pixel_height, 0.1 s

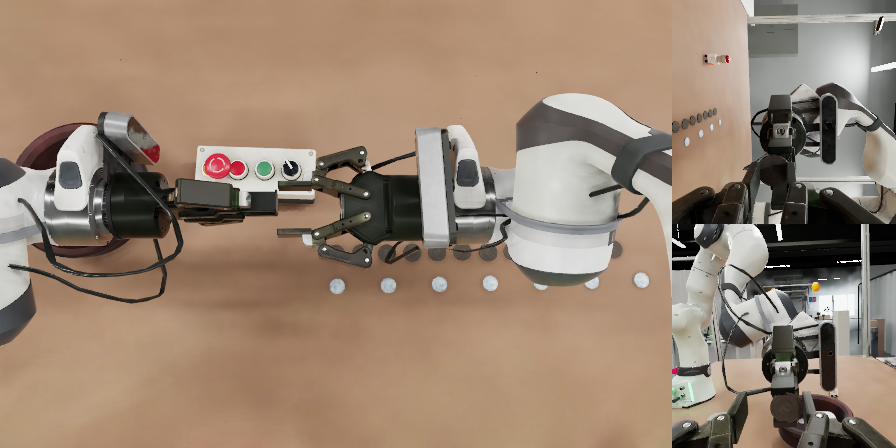R -43 626 134, -100 -2 -1, -1 1 100, 50. L -67 632 140, 100 0 1, 0 -100 -1, 26. Camera 892, 2 98 18, 100 -2 0

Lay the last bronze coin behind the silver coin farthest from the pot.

R281204258501501500501 L265205259499500500474
